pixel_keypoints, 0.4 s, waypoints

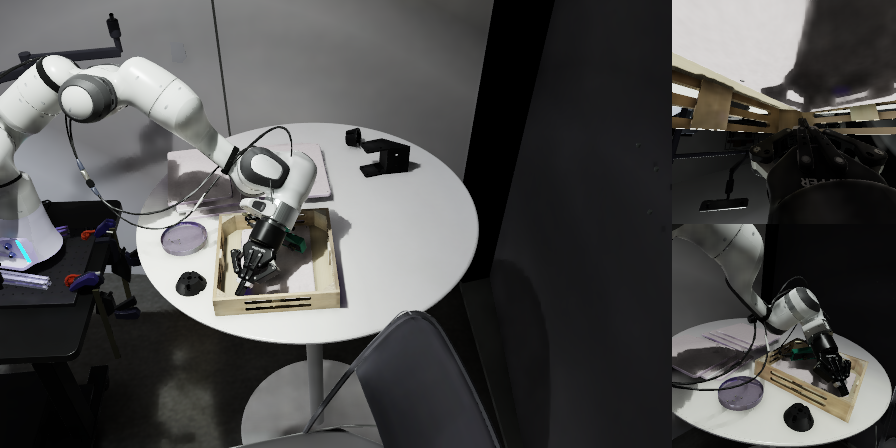R -214 150 1317, -41 89 -20, 87 32 -37, 2. Camera 1006, 0 -76 -65

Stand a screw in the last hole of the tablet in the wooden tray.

R430532503405602501410605503
